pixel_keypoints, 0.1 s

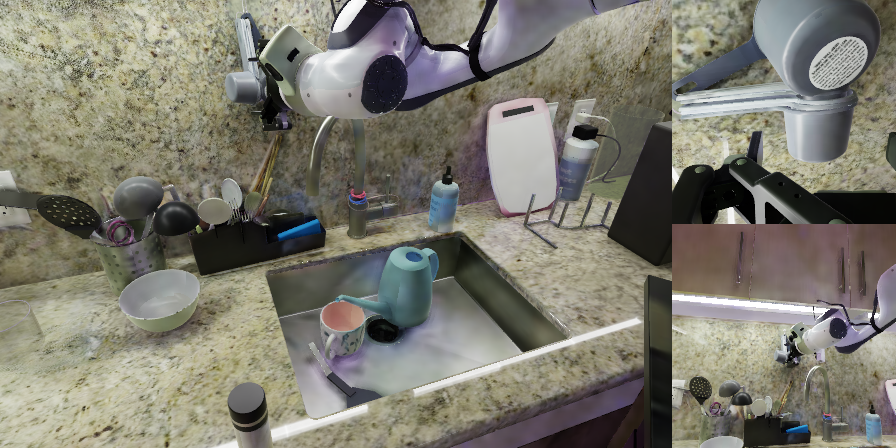R -150 -252 767, -62 -24 75, 0 95 30, 87. Camera 592, 0 -85 -53

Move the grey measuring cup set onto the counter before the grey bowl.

R443295519407252516411341515
